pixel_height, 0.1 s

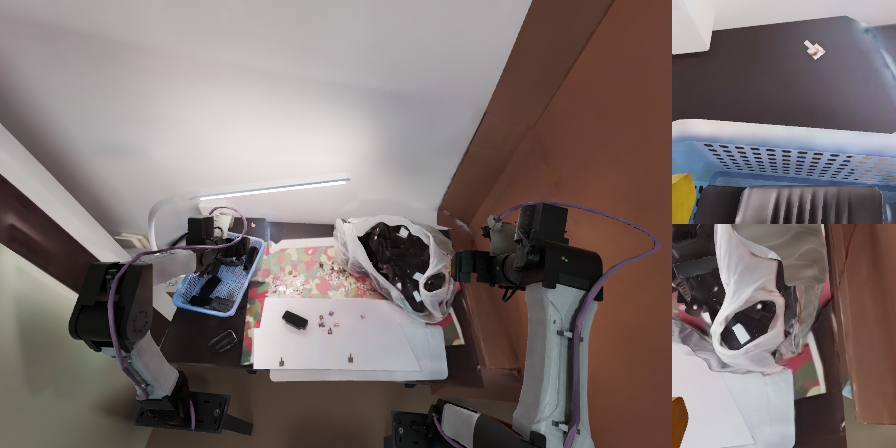R 327 544 311, 5 88 47, 99 0 -11, 94. L -336 779 555, 10 68 73, 99 0 -13, 91. Camera 851, 1 78 63, 100 -2 0

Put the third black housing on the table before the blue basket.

R483271307 L231242063498500500501
